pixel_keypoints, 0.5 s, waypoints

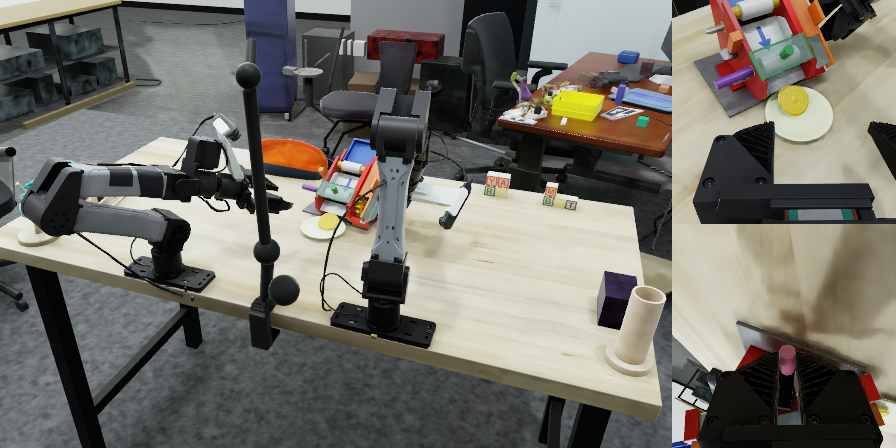R 150 -40 1500, -12 48 87, -47 74 -48, 15. L -131 -72 1375, 86 9 50, 42 43 -80, 93. Camera 740, 0 -87 -49

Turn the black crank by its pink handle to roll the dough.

R566439494559470494554481496 L397445500454469498437440502
